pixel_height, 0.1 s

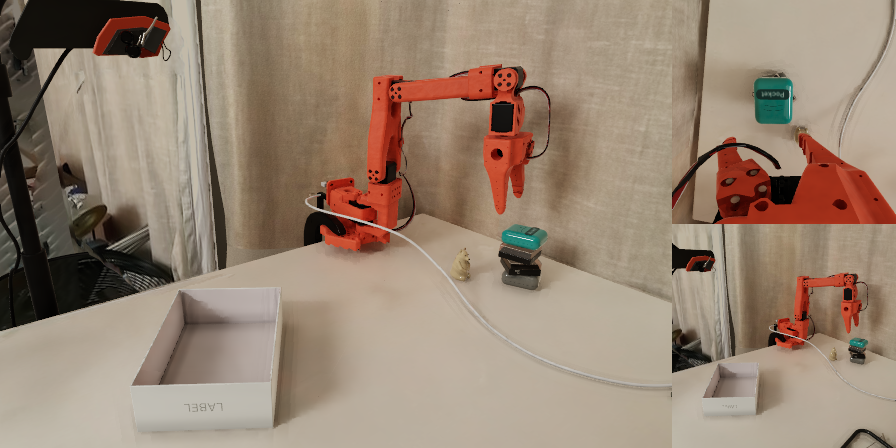R 223 198 608, 6 100 -3, -64 1 -77, 52. Camera 314, 0 36 93, 100 -1 0

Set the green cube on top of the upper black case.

R496200116501500501501
